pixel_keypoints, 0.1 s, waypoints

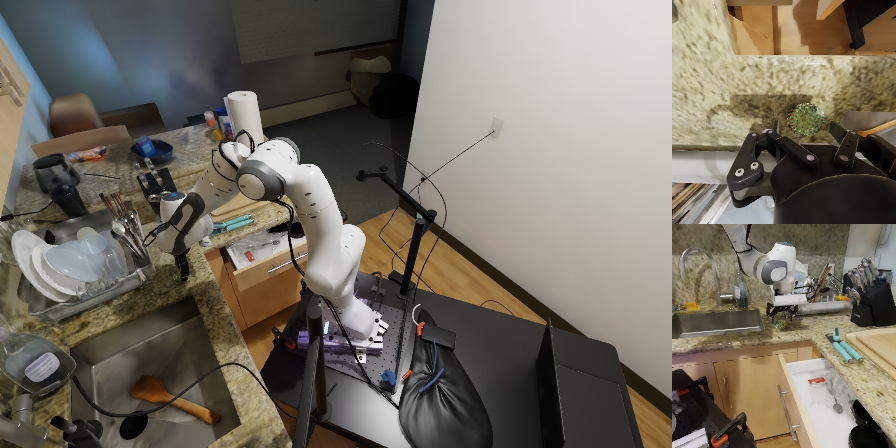R -591 185 1204, -21 80 56, 55 57 -61, 88. Camera 1134, 0 -74 -67

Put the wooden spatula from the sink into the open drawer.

R341533440343558446346585443
